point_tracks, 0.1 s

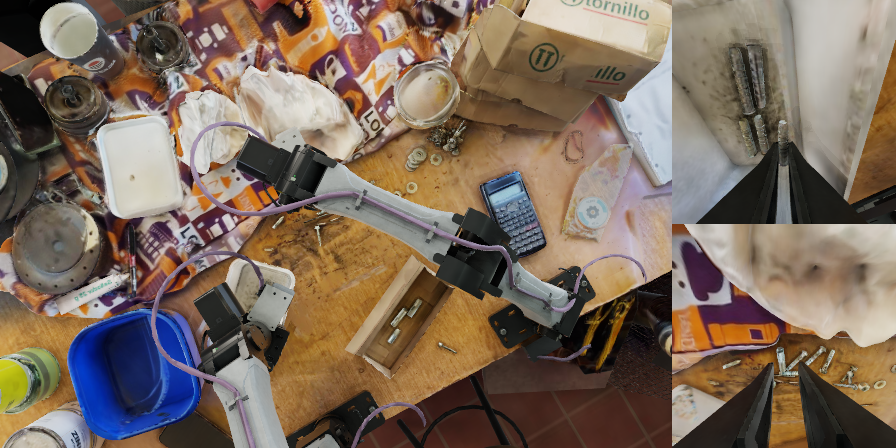R -52 -71 888, -2 -4 100, 89 -46 0, 25. L -136 201 906, 3 8 100, 91 40 -6, 9. Camera 948, 0 -4 -100
0: (305.4, 183.1, 0.768)
1: (297.2, 191.4, 0.888)
2: (318.7, 180.3, 0.888)
10: (251.0, 340.7, 0.787)
11: (270.7, 333.9, 0.905)
12: (256.9, 327.5, 0.907)

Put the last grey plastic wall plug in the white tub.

0: (302.5, 186.5, 0.791)
1: (297.6, 194.7, 0.912)
2: (319.3, 184.6, 0.910)
10: (247.2, 340.2, 0.787)
11: (263.9, 329.7, 0.906)
12: (254.1, 325.7, 0.907)
